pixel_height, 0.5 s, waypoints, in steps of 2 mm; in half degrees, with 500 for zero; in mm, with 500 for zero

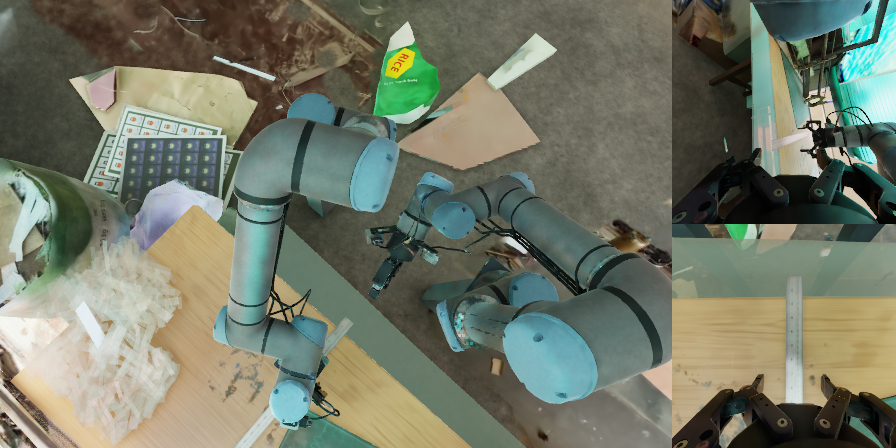R -86 1160 -192, 0 100 0, 75 0 -66, 88. L 102 1091 14, -44 42 -80, -37 -89 -26, 88. Camera 1968, 0 99 17, 100 0 0

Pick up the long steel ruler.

R303373404 L373289394483516537500
